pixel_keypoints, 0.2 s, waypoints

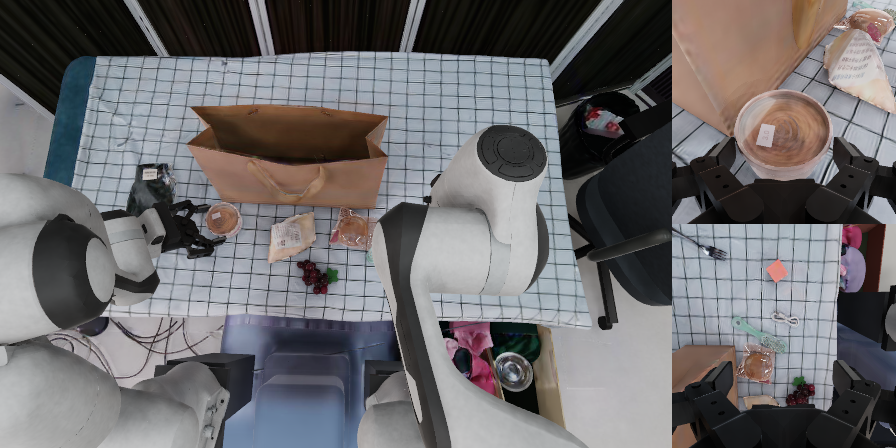R 173 10 723, -1 25 97, -3 97 -25, 85. L -301 -1 1019, 69 -21 69, 48 85 -23, 85. Camera 1026, 0 -26 -97

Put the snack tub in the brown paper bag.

L334516502389526502372473502
